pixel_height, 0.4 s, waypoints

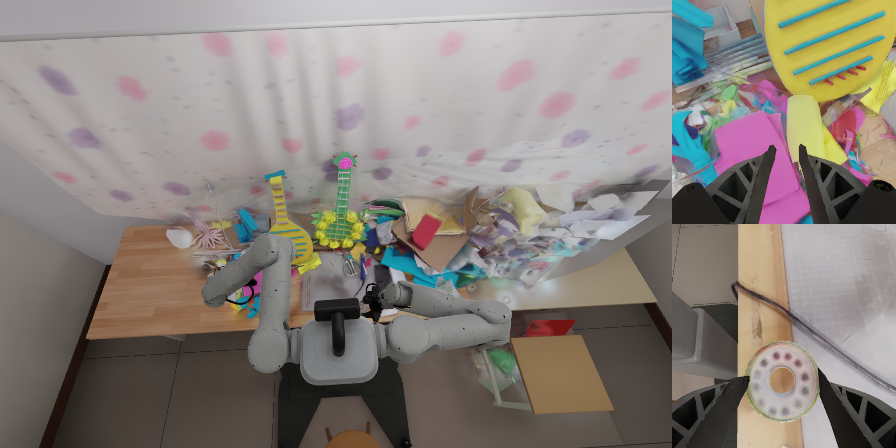R 99 1303 305, -50 87 1, 3 1 100, 54. L -397 1215 449, 21 79 58, 94 -1 -33, 23. Camera 1374, -1 87 49, 100 2 0

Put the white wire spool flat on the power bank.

R391286059500556497459 L252271160500500500501
